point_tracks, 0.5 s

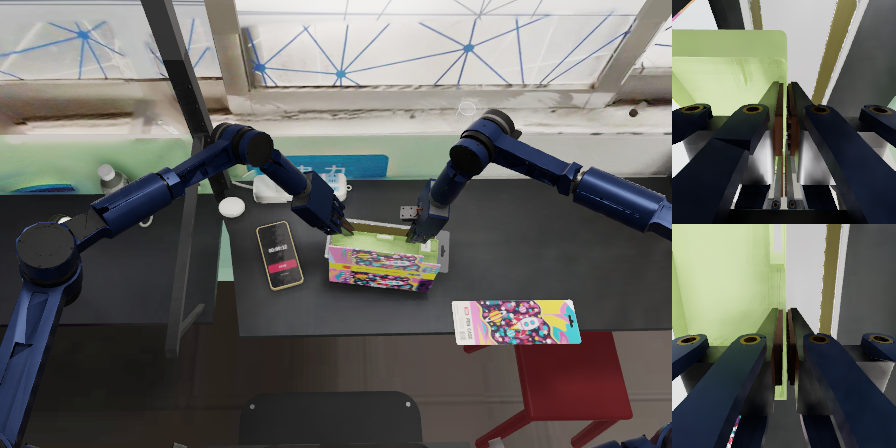R 164 28 1171, -15 41 90, 12 -89 43, 2. L 23 12 1179, 49 43 76, 12 -89 43, 2. Camera 1183, 2 -46 -89
0: (429.5, 212.7, 1.064)
1: (412.1, 241.5, 1.167)
2: (412.7, 232.2, 1.176)
10: (318.3, 204.3, 1.088)
11: (347.2, 225.1, 1.184)
12: (346.1, 234.3, 1.174)

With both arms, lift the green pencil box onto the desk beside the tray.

0: (426.6, 239.7, 1.075)
1: (409.4, 266.4, 1.177)
2: (409.9, 258.0, 1.186)
10: (316.1, 231.2, 1.097)
11: (344.6, 250.6, 1.193)
12: (343.6, 259.0, 1.184)
